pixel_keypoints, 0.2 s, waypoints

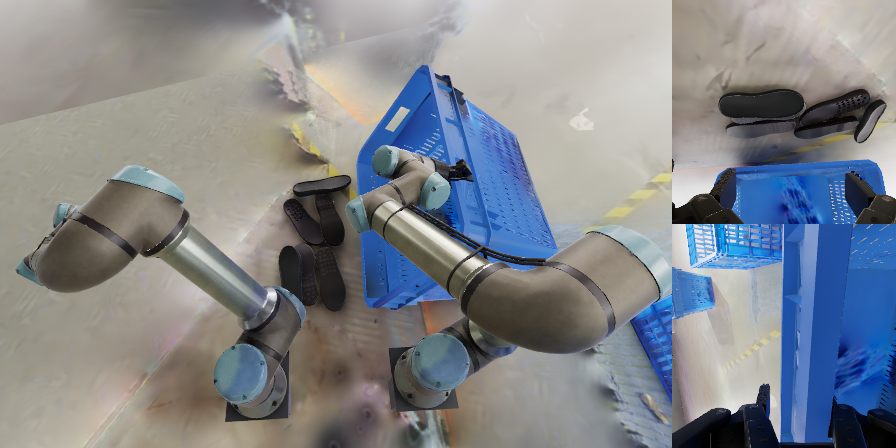R 360 -119 1051, 79 9 61, -58 44 69, 42. L -512 42 1197, 70 20 68, -14 -90 41, 87. Camera 1458, -1 -52 -85

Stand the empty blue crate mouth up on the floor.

R625421478656423490639438483 L304509500343495502342544498
